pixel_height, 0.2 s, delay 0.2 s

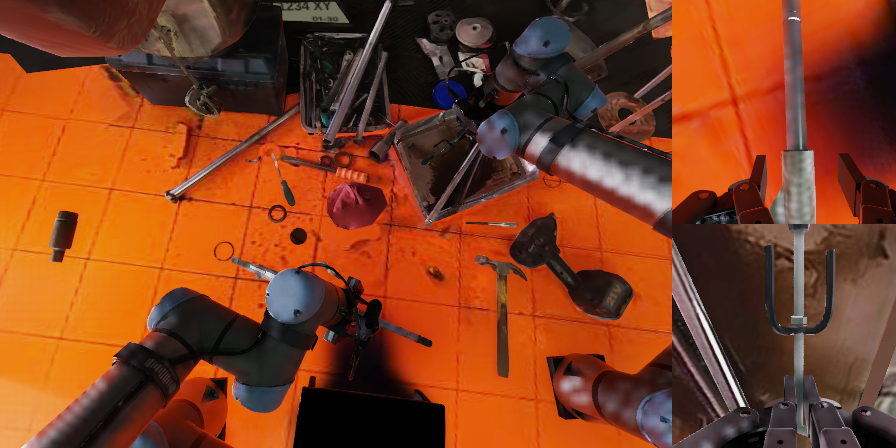R 380 686 431, 0 100 0, -59 0 81, 7. L 64 677 -52, 38 91 -16, -39 0 -92, 51. Camera 755, 3 97 23, 100 -3 0

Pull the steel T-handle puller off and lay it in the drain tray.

R463132060500499500493 L354311078500501500499
